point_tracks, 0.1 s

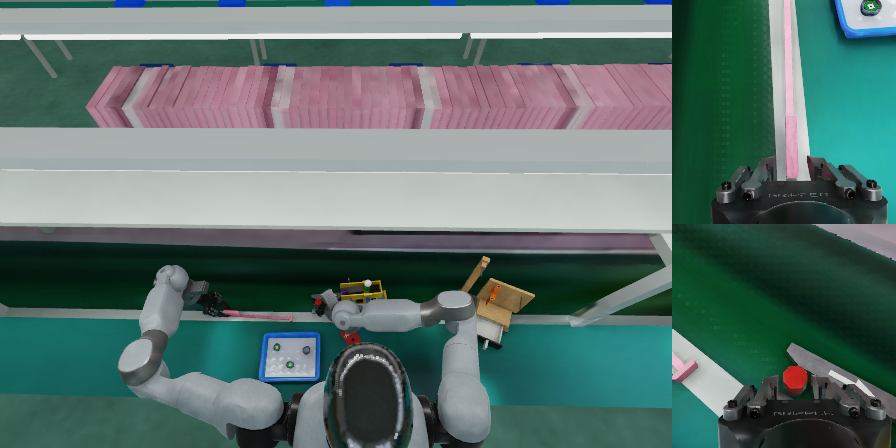R -72 325 1432, -35 6 93, 80 -50 33, 34. L -439 356 1402, 42 54 73, -6 82 -57, 33. Camera 1383, -2 -57 -82
0: (328.1, 307.5, 1.320)
1: (313.1, 306.4, 1.423)
2: (323.8, 298.9, 1.441)
10: (206.9, 300.8, 1.315)
11: (225.8, 318.4, 1.387)
12: (229.0, 305.7, 1.418)

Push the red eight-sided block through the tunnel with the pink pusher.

0: (328.1, 307.4, 1.320)
1: (313.1, 306.5, 1.423)
2: (323.8, 298.9, 1.441)
10: (207.4, 301.5, 1.317)
11: (227.4, 314.9, 1.400)
12: (228.5, 310.2, 1.411)
